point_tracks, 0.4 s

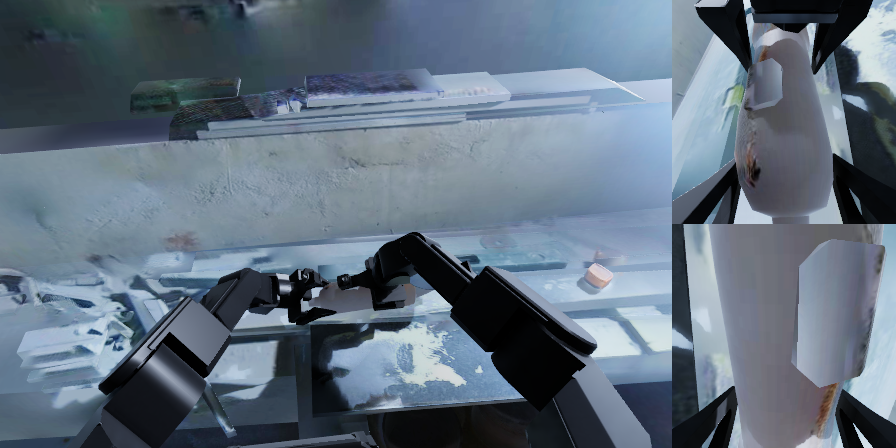R 99 157 907, -9 49 86, -14 -87 48, 69. L -16 170 899, 86 16 49, 12 86 -49, 63. Camera 782, -4 -76 -65
0: (390.2, 272.1, 0.804)
1: (382.8, 311.3, 0.886)
2: (375.4, 274.3, 0.929)
10: (280.2, 294.7, 0.841)
11: (331.2, 316.4, 0.879)
12: (327.1, 281.6, 0.920)

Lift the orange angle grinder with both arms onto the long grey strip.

0: (390.1, 272.2, 0.804)
1: (381.2, 303.8, 0.894)
2: (376.7, 281.3, 0.920)
10: (280.6, 296.1, 0.841)
11: (330.5, 310.2, 0.889)
12: (327.8, 289.6, 0.913)
